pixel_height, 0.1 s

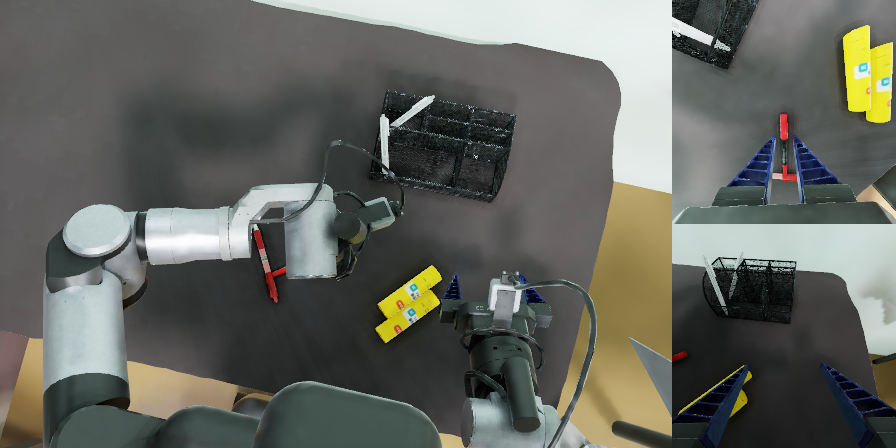R 246 1188 92, 4 60 80, 100 -1 -4, 103. L -3 1219 149, 16 98 6, 39 0 -92, 28. Camera 1278, 0 99 15, 100 0 0

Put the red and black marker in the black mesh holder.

L336245055500500500501
